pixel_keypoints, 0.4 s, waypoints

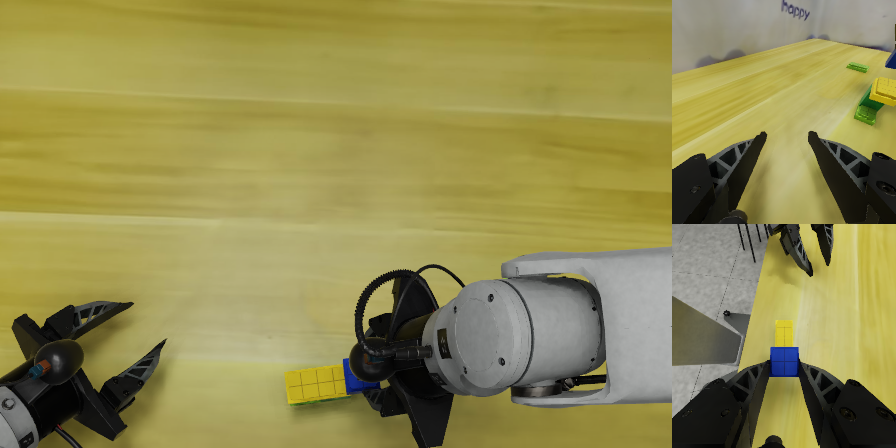R 26 142 958, -45 26 86, -12 -97 22, 32. L -200 103 1030, 59 -44 68, 70 69 -16, 57. Camera 1078, 0 -22 -98

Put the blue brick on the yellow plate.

R569699507509758507503697504 L214746500333693500280608500
